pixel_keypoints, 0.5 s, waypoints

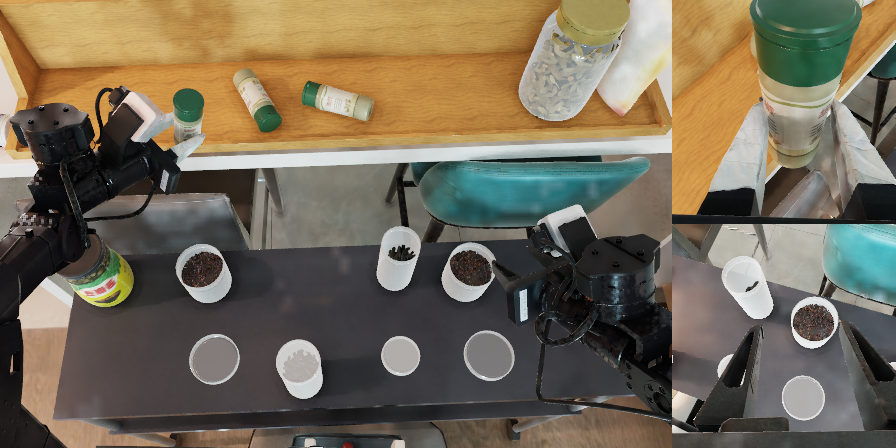R 223 46 693, -33 -37 87, 92 -32 21, 51. L -201 -129 750, 59 -54 61, 72 69 -8, 36. Camera 776, -1 -45 -89

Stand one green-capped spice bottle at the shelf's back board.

R758635498663571499717539495 L289317575330241571316236566
